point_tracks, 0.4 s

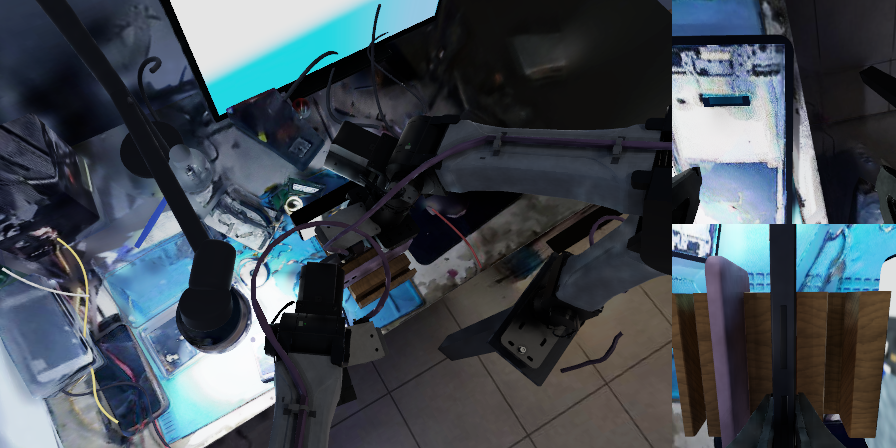R 50 23 708, -20 46 86, -52 -80 30, 8. L -26 211 687, -1 36 93, 32 88 -34, 89. Camera 762, 0 -35 -94
0: (391.1, 200.1, 0.604)
1: (372.5, 245.5, 0.704)
2: (362.9, 231.2, 0.712)
10: (316.7, 353.2, 0.575)
11: (330.6, 395.8, 0.669)
12: (308.7, 326.2, 0.706)

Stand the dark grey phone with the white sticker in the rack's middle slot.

0: (389.6, 203.1, 0.616)
1: (370.2, 245.4, 0.717)
2: (363.4, 235.4, 0.723)
10: (316.7, 352.9, 0.575)
11: (330.7, 395.7, 0.668)
12: (308.7, 325.7, 0.706)
